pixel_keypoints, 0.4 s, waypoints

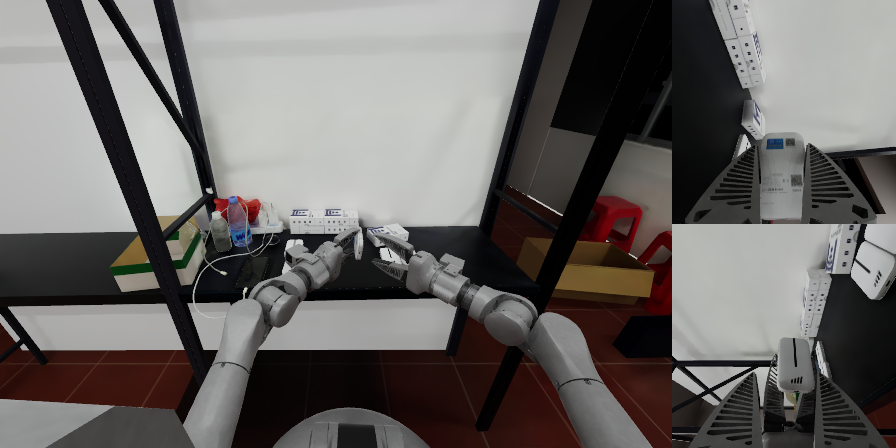R 117 69 747, -67 -34 65, 1 88 47, 75. L 52 51 814, 55 -33 77, 12 -88 -46, 62. Base. Camera 557, -1 -89 -46

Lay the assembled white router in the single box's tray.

R578565502541513500539559505 L493550498517506492517537487 B500500500
